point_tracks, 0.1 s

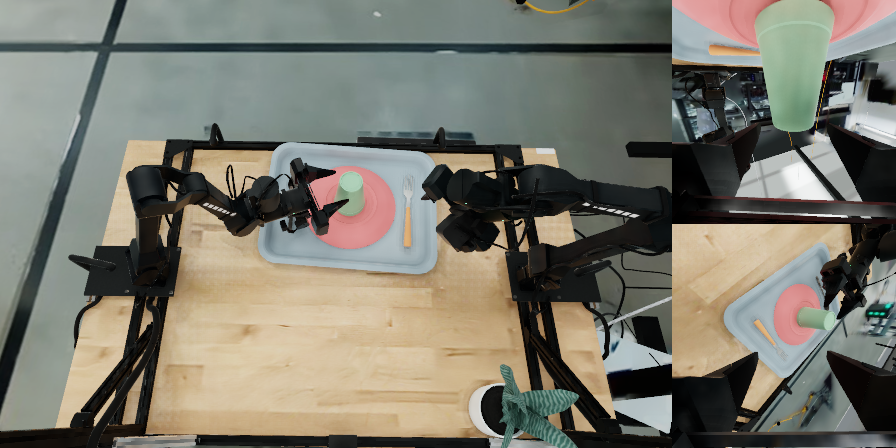R 211 -27 882, -43 4 90, -67 -69 -29, 79. L 4 -88 1017, 92 -31 23, -38 -86 34, 77. Camera 1031, 1 -40 -91
0: (481.1, 206.3, 0.774)
1: (452.3, 227.4, 0.897)
2: (423.7, 194.1, 0.868)
10: (290.1, 202.2, 0.990)
11: (330.2, 170.3, 1.034)
12: (345.7, 204.2, 1.001)

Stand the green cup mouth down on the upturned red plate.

0: (481.0, 206.4, 0.775)
1: (452.3, 227.5, 0.897)
2: (423.5, 194.0, 0.868)
10: (278.9, 200.0, 0.959)
11: (320.4, 167.0, 1.005)
12: (336.5, 202.7, 0.970)
